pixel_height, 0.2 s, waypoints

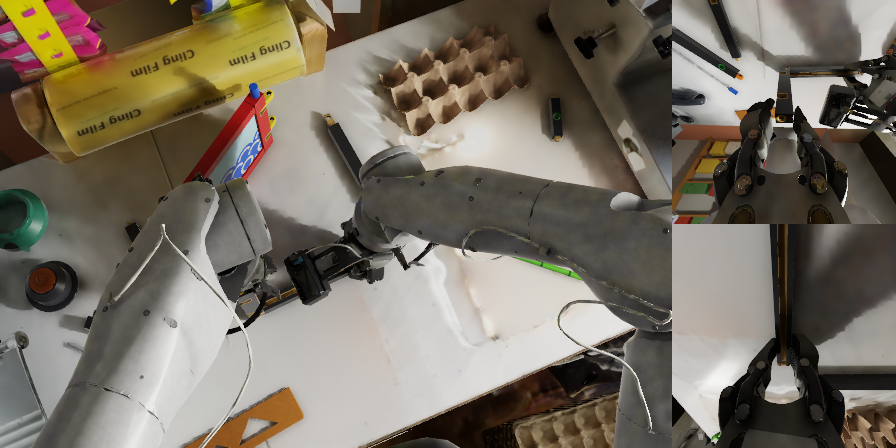R 22 1050 270, -23 97 -11, -43 0 90, 19. L -118 906 202, 0 100 0, 91 0 42, 24. Camera 1063, 0 95 30, 100 0 0

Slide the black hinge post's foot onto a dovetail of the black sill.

R351266014500500501484 L242290157500498500513
